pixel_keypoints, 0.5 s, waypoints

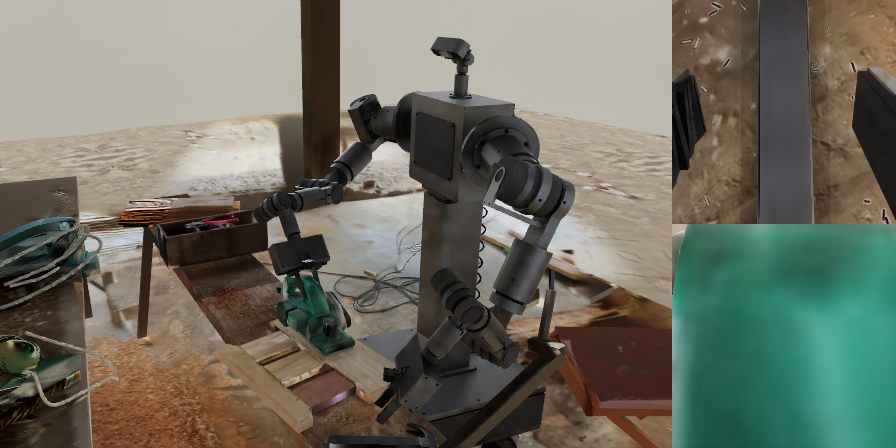R -68 203 1713, 32 91 -24, -86 17 -48, 42. L 101 406 1292, -57 77 30, 4 -34 94, 47. Camera 935, 0 -94 -34

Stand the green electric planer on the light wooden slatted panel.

R464549500480604495473607506 L579720500545763498546789503
